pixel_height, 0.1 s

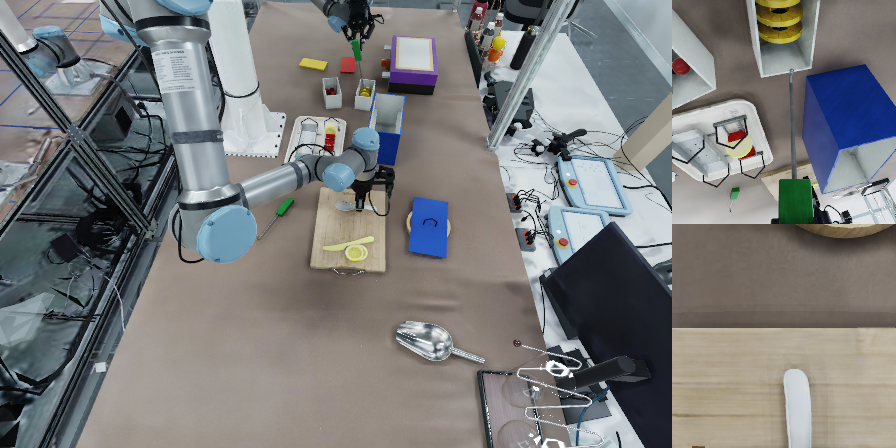R 87 956 730, 0 100 0, -9 0 -100, 14. L 90 731 1354, -2 59 -81, 95 -24 -21, 26. Camera 994, 1 82 57, 100 -1 0

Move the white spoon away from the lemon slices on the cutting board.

R359207035500500500491 L357047263500500500474
